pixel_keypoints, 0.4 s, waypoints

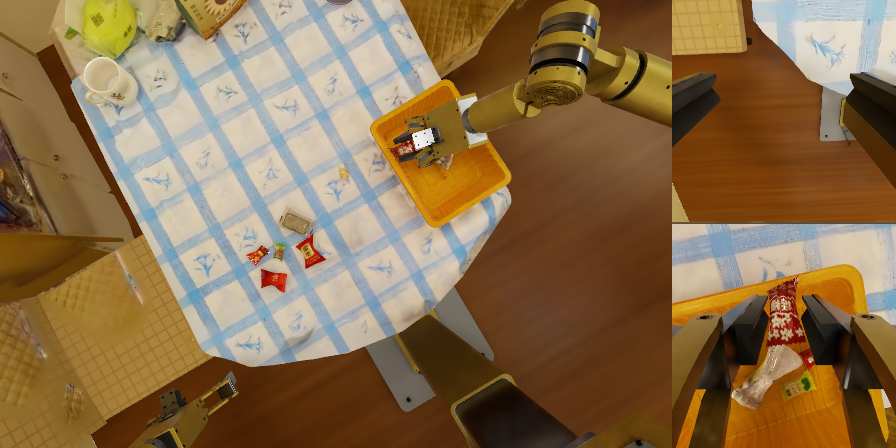R 143 -160 814, -32 1 95, -30 -95 -9, 27. L -251 326 757, 2 3 100, 88 -47 0, 91. Camera 908, 0 -5 -100

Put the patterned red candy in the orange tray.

R632324575605348568603335570 L349788500399725500350765500
